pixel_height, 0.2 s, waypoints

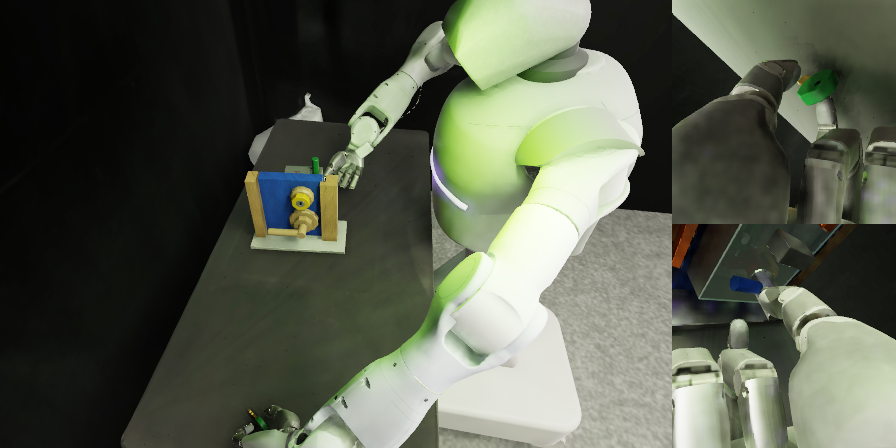R -34 741 860, -48 6 -87, -15 -99 2, 22, tips -49 -75 197, -46 -103 196, -29 -73 101, -9 -76 96, 11 -84 87. L -148 807 253, -25 76 60, -76 23 -60, 28, tips -45 78 195, -45 114 195, -23 80 98, -2 81 92, 15 86 84. Camera 826, 0 72 70, 100 0 0

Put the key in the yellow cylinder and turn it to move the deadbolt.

R324190086500500500502t500499500i500501500 L260421018500501500472t506512494i503491496m500500500
